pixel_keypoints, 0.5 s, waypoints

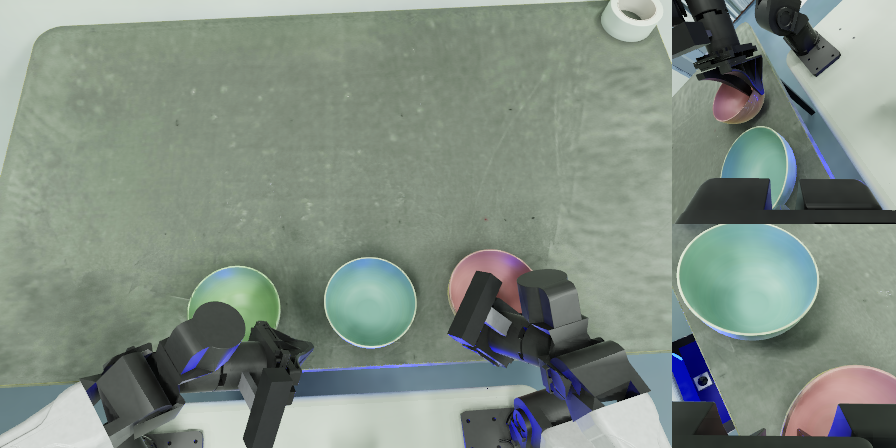R 213 166 794, -51 -5 86, 46 -86 22, 26. L -43 170 712, 84 13 53, -29 93 23, 0. Camera 862, -1 -40 -92

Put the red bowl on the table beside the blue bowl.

R724693434646683442658640443 L388682501467691501471672501
